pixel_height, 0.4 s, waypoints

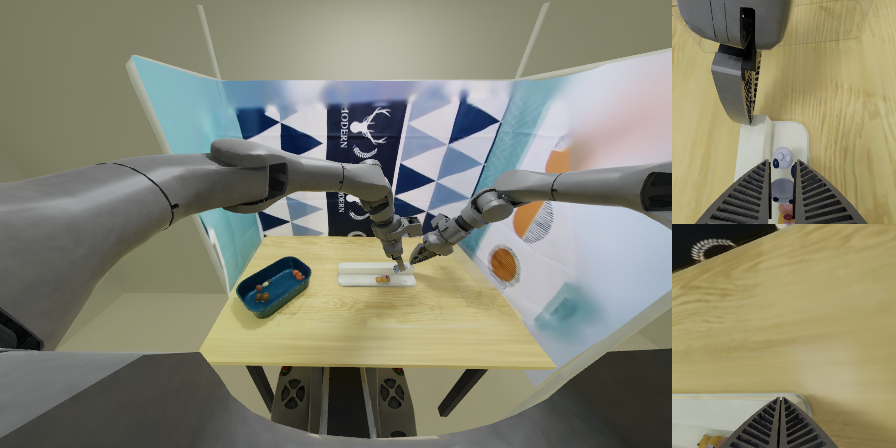R 305 515 576, -39 88 28, 91 41 -4, 0. L 240 489 522, 40 91 15, 3 14 -99, 22. Base. Camera 578, 0 51 86, 100 0 0

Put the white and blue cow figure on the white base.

R413262061499500499500 L403272063499500500493 B500500500
